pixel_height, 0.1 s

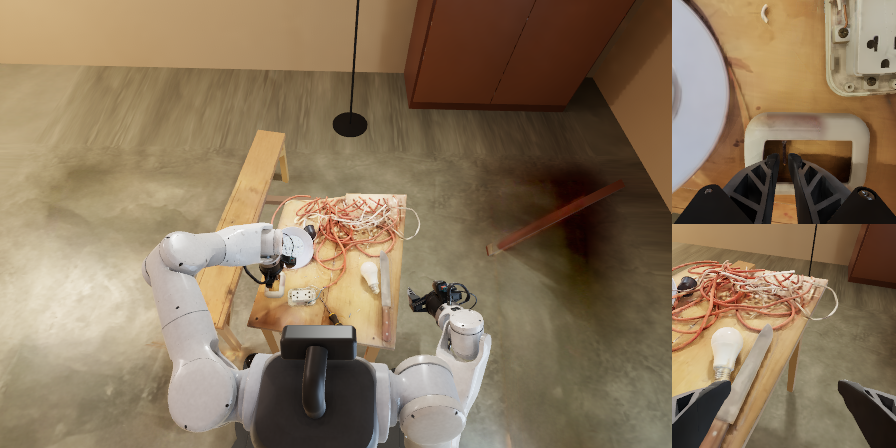R 283 1056 462, -21 60 77, 96 -1 27, 82. L -191 1195 561, 0 100 0, -1 0 -100, 8. Camera 1222, 2 84 55, 100 -2 0

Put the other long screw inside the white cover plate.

L278275052500517500508
